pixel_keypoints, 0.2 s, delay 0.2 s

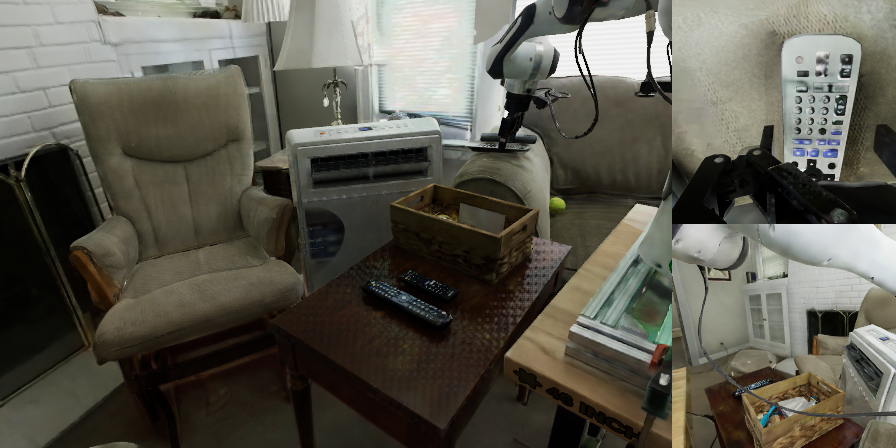R 563 -263 1290, -2 85 53, -65 39 -65, 76. Camera 523, -7 -90 -44

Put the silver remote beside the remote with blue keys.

R676334510673381512661394509
